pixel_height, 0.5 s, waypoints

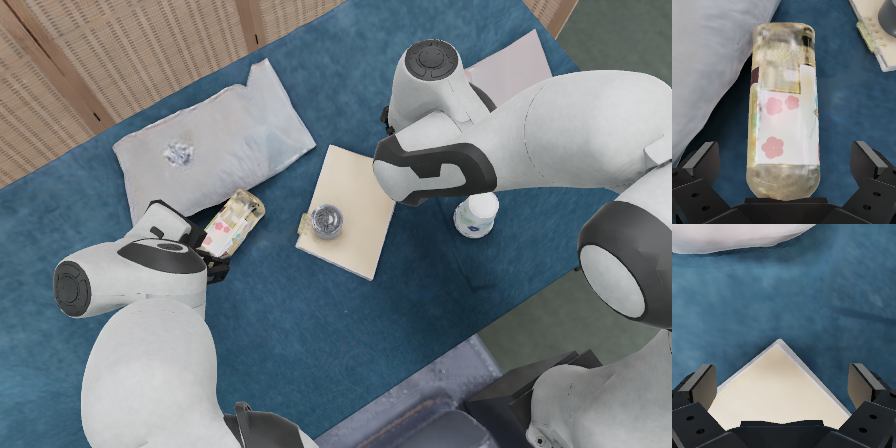R 122 1050 448, 0 100 0, 51 0 -86, 85. L -226 1038 287, 29 86 41, 81 0 -58, 85. Camera 1124, 0 95 30, 100 0 0

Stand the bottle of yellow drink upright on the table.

R404173008499500500500 L220239033499500500500
